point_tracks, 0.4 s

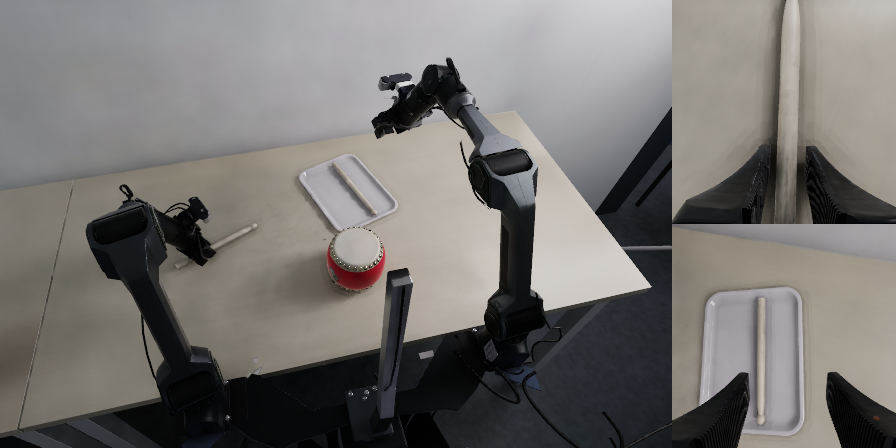R 133 -235 1071, -37 28 89, 85 -28 44, 54. L -326 62 1079, 39 36 84, 58 62 -53, 24. Camera 895, 0 -63 -78
0: (414.5, 104.8, 0.965)
1: (377.2, 132.8, 1.055)
2: (400.8, 127.5, 1.087)
10: (173.3, 232.1, 0.978)
11: (210.9, 254.3, 1.068)
12: (203.6, 243.0, 1.091)

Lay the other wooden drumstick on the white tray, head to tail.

0: (414.5, 104.8, 0.965)
1: (377.0, 132.8, 1.054)
2: (400.9, 127.5, 1.087)
10: (172.2, 229.9, 0.972)
11: (208.2, 249.5, 1.068)
12: (204.6, 243.9, 1.079)
